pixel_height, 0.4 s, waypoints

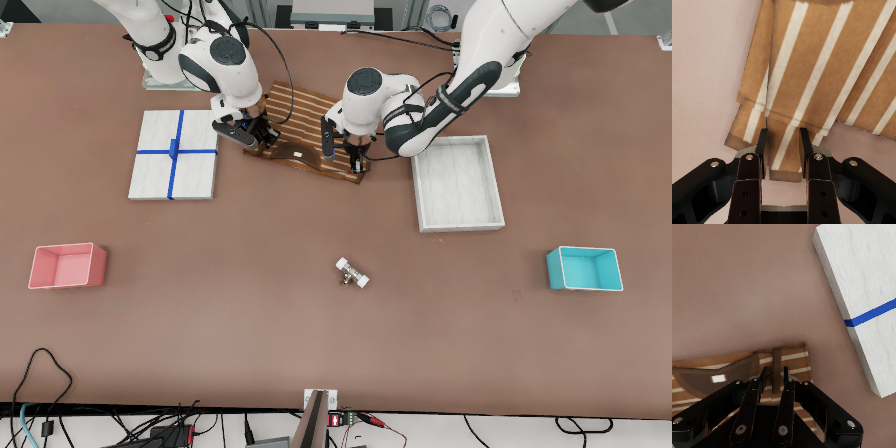R -215 898 555, 0 100 1, -89 0 45, 29. L 58 912 485, 0 100 -1, -7 1 100, 29. Camera 933, 0 95 31, 100 0 0

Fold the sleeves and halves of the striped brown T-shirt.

R263142036499499500471 L355166021500500500471
